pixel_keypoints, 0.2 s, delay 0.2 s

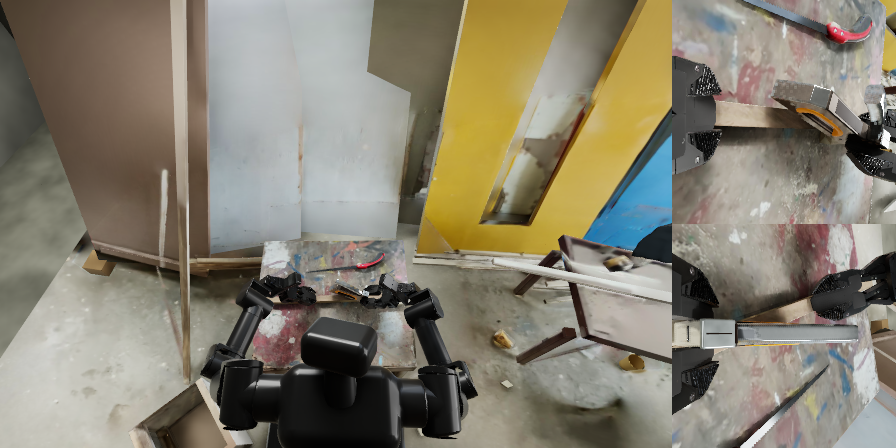R 118 307 1446, -73 19 66, 30 -78 55, 22. L -98 314 1474, 72 32 62, 12 82 -56, 0. Camera 1441, 1 -55 -83

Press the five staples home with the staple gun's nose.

R551622468528627478529619469 L453594475476606477475599477
